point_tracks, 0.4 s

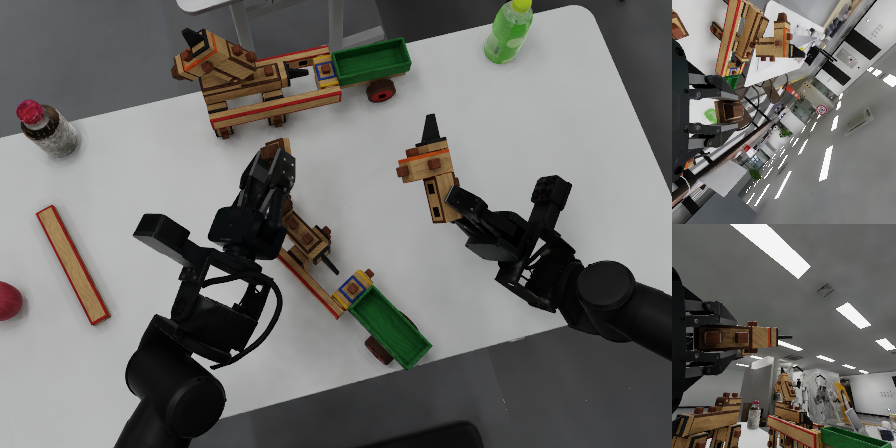R 152 -34 856, -78 -53 -33, -41 3 91, 31. L -79 -77 798, 31 -91 28, 71 2 -70, 32. Camera 1045, 0 -28 -96
0: (509.1, 244.6, 0.896)
1: (459.2, 197.8, 0.833)
2: (437.7, 200.3, 0.879)
10: (240.7, 250.1, 0.764)
11: (287.3, 162.0, 0.780)
12: (260.8, 163.9, 0.817)

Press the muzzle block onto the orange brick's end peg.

0: (509.1, 244.7, 0.896)
1: (452.3, 198.7, 0.847)
2: (443.9, 199.7, 0.865)
10: (291.3, 266.7, 0.774)
11: (324.3, 176.3, 0.790)
12: (315.6, 177.2, 0.806)
